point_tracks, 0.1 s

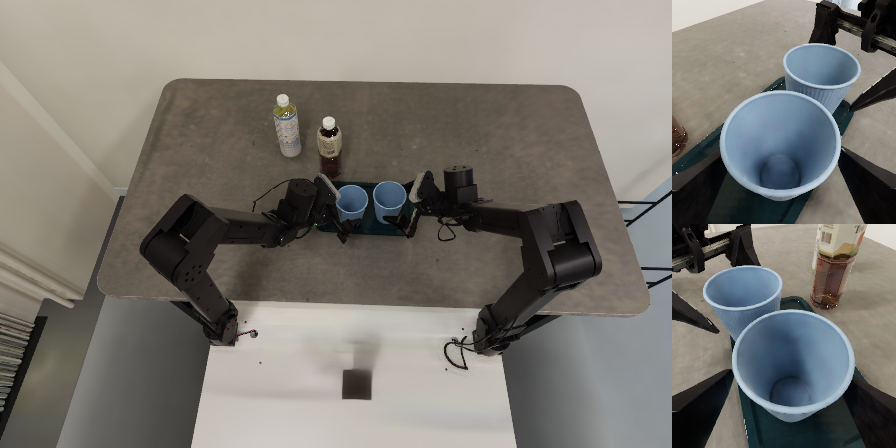R 145 -51 979, -78 -6 62, 41 -80 44, 89. L 31 -42 975, 73 -18 66, 55 73 -40, 89. Camera 927, -2 -47 -88
0: (437.8, 205.2, 0.904)
1: (385.5, 220.8, 0.955)
2: (400.2, 187.4, 1.002)
10: (311.5, 215.2, 0.896)
11: (360.4, 223.0, 0.953)
12: (336.4, 192.2, 0.997)

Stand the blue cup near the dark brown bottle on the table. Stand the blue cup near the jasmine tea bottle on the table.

0: (434.3, 204.2, 0.910)
1: (382.4, 218.7, 0.962)
2: (397.9, 185.7, 1.008)
10: (314.0, 214.4, 0.902)
11: (362.5, 221.5, 0.960)
12: (338.1, 191.2, 1.003)
